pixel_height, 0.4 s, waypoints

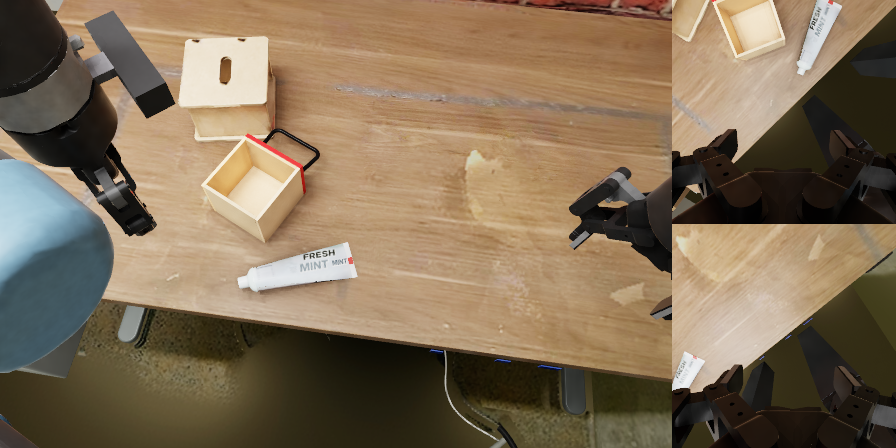R 268 443 150, -2 100 -2, 66 -1 -75, 85. L -218 437 235, -1 100 0, 59 0 -81, 85. Camera 745, 0 91 42, 100 1 0

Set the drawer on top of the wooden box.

R619273301 L193154259499549500500
